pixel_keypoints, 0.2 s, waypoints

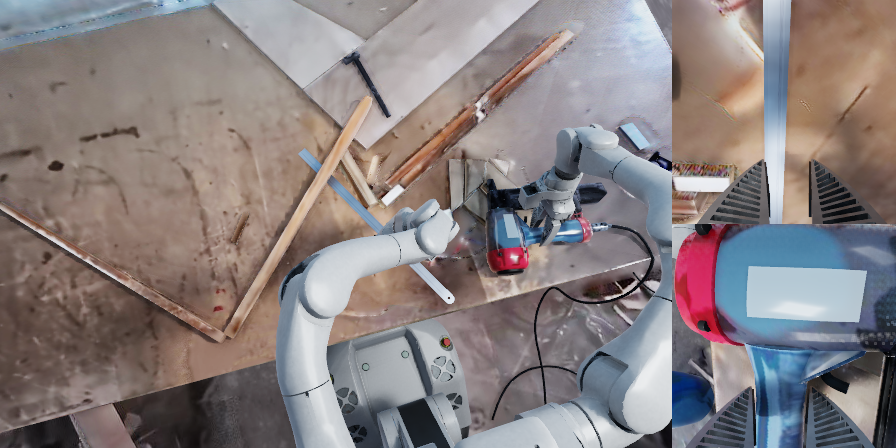R 573 30 1283, 7 65 76, -17 -74 65, 50. L 134 21 1263, -21 6 98, -70 69 -19, 39. Camera 1300, 0 -27 -96

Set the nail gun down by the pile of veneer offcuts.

R714473502704522512699508494 L567507508544521507561497508
